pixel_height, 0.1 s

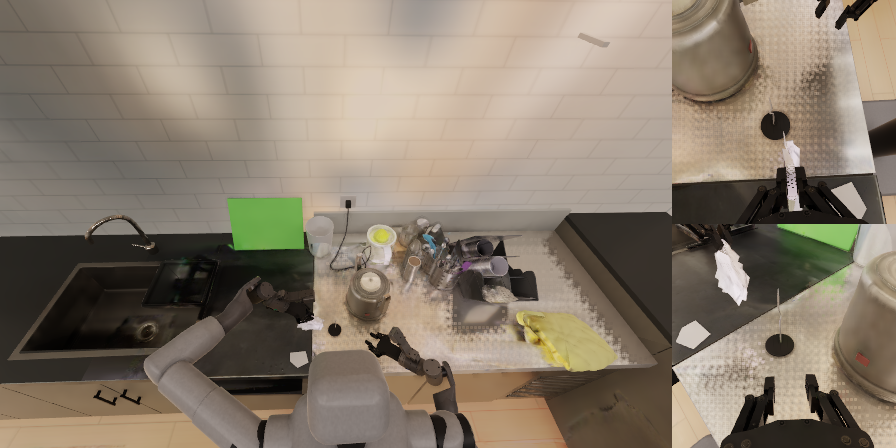R 153 1108 438, -74 34 58, 62 0 79, 30. L -81 1062 507, 67 74 3, 5 0 -100, 9. Camera 1247, 1 72 69, 100 -2 0

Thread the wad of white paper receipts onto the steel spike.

R370339139500500500501 L320317200500501500491
